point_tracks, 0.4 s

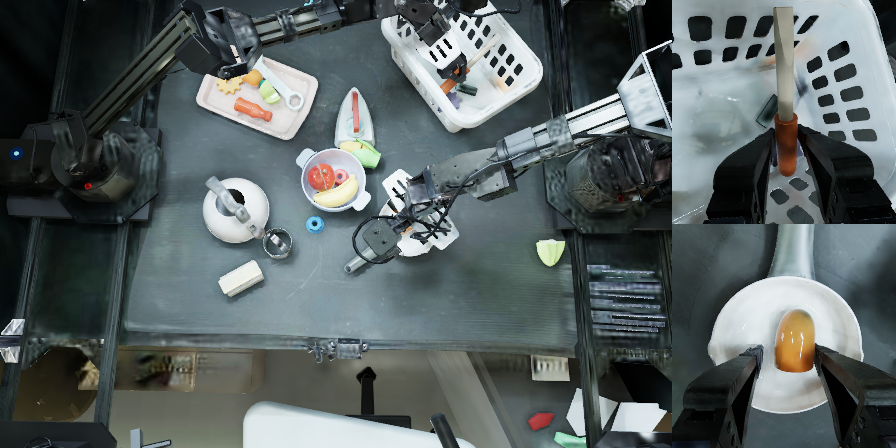R 141 -2 870, -4 27 96, -62 -76 18, 43. L 235 -287 891, 67 34 66, 24 74 -63, 19. Camera 870, 0 -22 -97
0: (426.0, 202.9, 0.754)
1: (422.2, 235.5, 0.864)
2: (400.4, 210.0, 0.875)
10: (424.3, 36.9, 0.812)
11: (462.3, 80.3, 0.879)
12: (454.0, 69.3, 0.903)

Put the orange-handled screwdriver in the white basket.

0: (425.3, 202.4, 0.753)
1: (420.9, 235.4, 0.863)
2: (399.0, 209.4, 0.874)
10: (427.2, 35.8, 0.802)
11: (464.9, 77.7, 0.872)
12: (459.0, 69.6, 0.889)
